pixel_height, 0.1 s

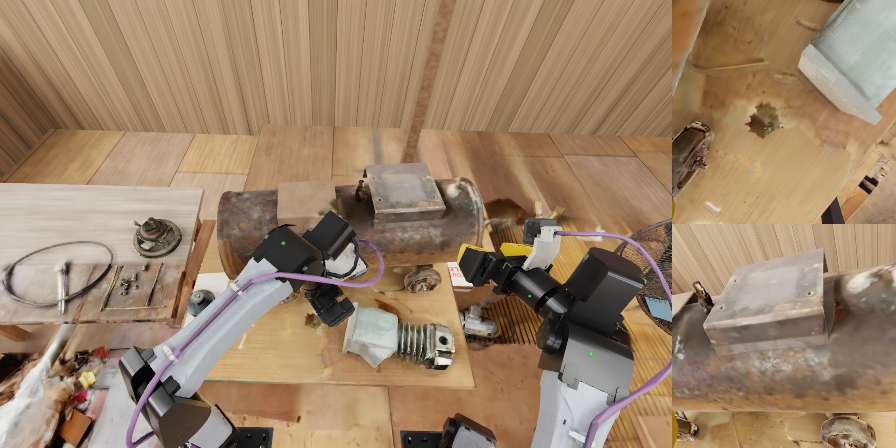R 284 468 329, -32 30 90, 93 28 24, 93. L -4 618 318, 21 95 24, 55 9 -83, 93. Camera 862, 2 77 63, 100 -2 0

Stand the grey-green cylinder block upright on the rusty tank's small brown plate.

R486247423519487500500 L347295234503518502500
